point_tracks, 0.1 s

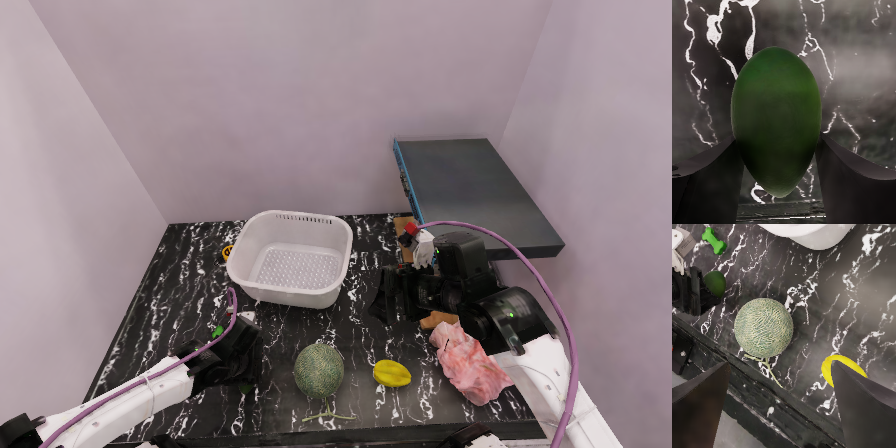R 98 155 606, -59 4 80, 80 -7 59, 76. L -220 370 766, 4 33 94, 100 -3 -3, 49. Camera 856, -3 -69 -73
0: (438.7, 314.6, 0.510)
1: (368.0, 308.5, 0.578)
2: (402.6, 297.7, 0.635)
10: (229.4, 380.7, 0.652)
11: (260.8, 373.1, 0.765)
12: (233.4, 373.7, 0.767)

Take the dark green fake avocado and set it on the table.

10: (230.3, 383.6, 0.660)
11: (252.0, 376.6, 0.773)
12: (241.2, 377.2, 0.773)
